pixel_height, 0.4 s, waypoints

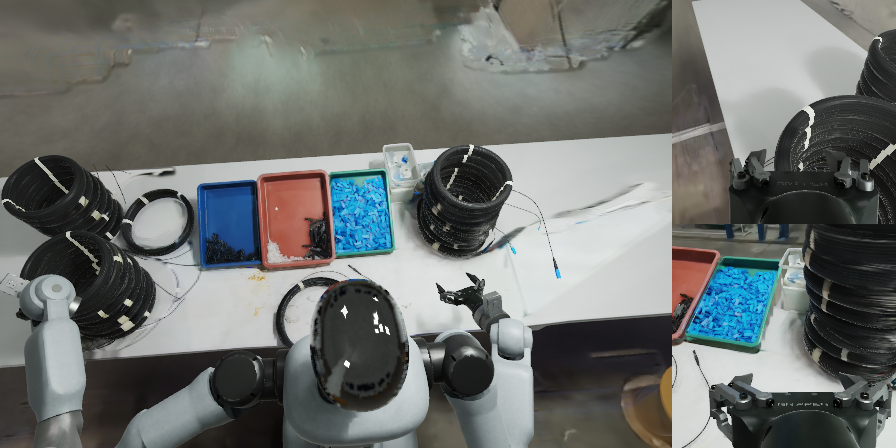R 346 1184 448, -26 57 78, 95 0 32, 102. L -828 1015 335, -68 70 25, 34 0 94, 72. Camera 1371, -1 88 48, 100 2 0

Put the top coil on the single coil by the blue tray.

L041305306500495499499
